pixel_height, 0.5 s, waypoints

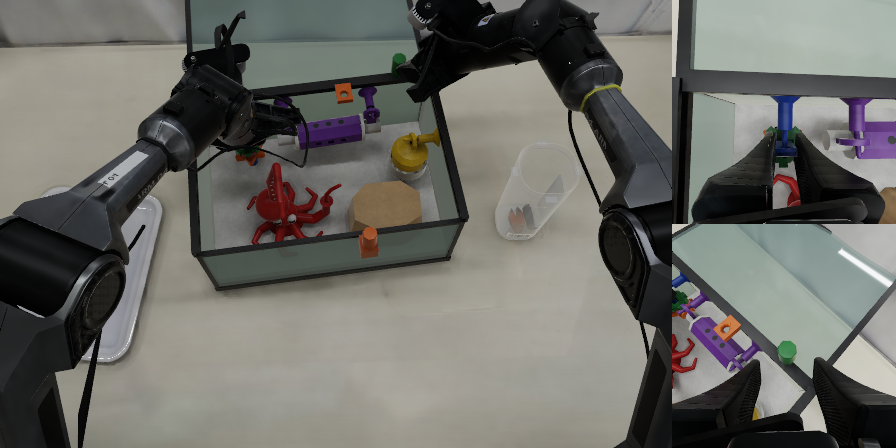R 98 656 526, -53 74 41, 61 1 79, 44. L -139 725 460, -3 91 40, 99 -2 13, 15. Camera 852, -1 92 40, 100 1 0

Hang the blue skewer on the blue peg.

R417059196499500500501 L244129122498499499485
